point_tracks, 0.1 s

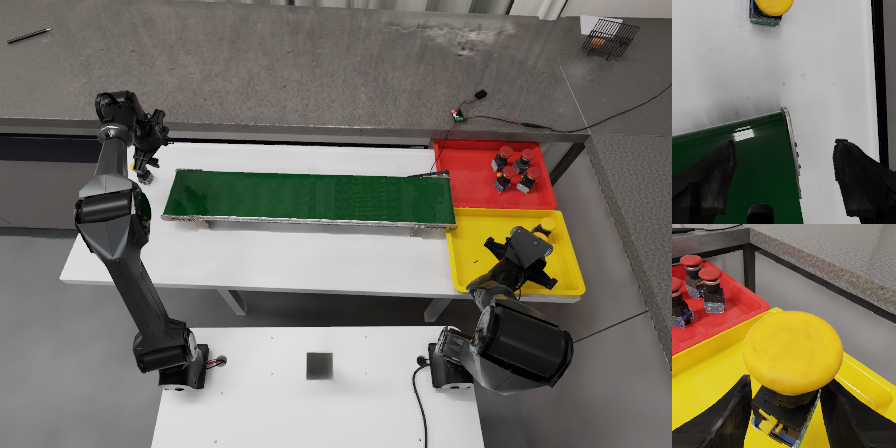R 440 57 849, 70 -35 62, 69 56 -47, 41. L -443 -178 947, -11 24 97, 20 -95 25, 55. Camera 896, 0 -50 -87
0: (509.4, 272.1, 0.775)
1: (519.2, 241.5, 0.863)
2: (544.6, 257.6, 0.835)
10: (140.5, 130.3, 0.831)
11: (164.2, 139.8, 0.956)
12: (154.5, 166.7, 0.937)

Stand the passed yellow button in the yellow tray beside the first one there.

0: (515.7, 269.4, 0.809)
1: (531.7, 249.0, 0.893)
2: (543.5, 258.3, 0.878)
10: (133.2, 129.2, 0.845)
11: (149.2, 136.5, 0.968)
12: (134.8, 161.6, 0.946)
